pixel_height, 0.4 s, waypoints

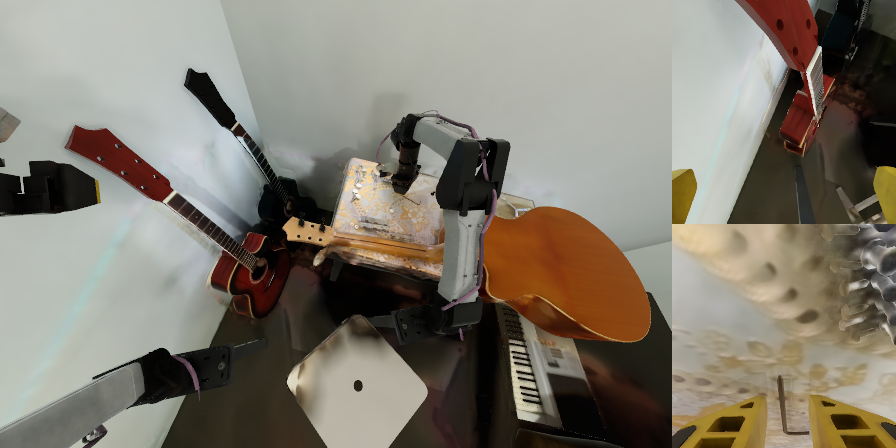R 300 544 436, 25 95 -17, 58 0 81, 22. L -395 258 159, -9 89 45, 98 2 17, 94. Camera 567, 8 88 46, 100 -9 0

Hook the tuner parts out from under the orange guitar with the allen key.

R402193012499499500501 L048197309
